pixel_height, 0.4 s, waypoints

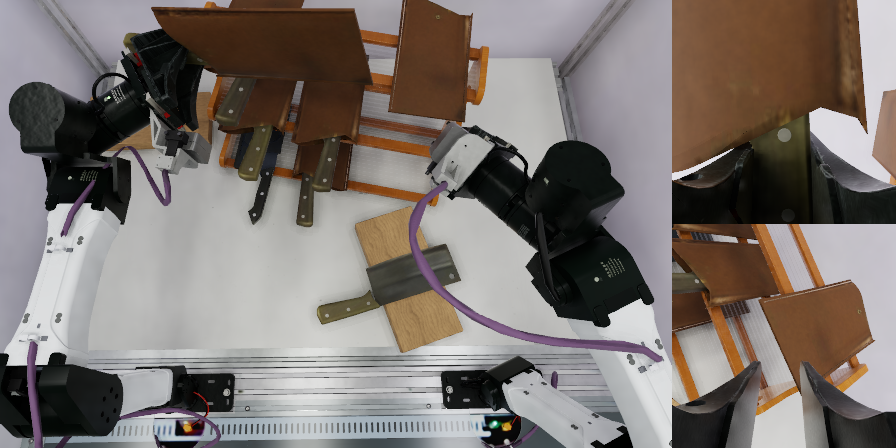R 155 506 290, -59 22 77, 53 -62 58, 30. L -170 439 387, 86 -17 49, 16 99 5, 31. Camera 885, 1 95 31, 100 -1 0

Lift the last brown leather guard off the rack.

R445146345525535466500 L189037449500494496469
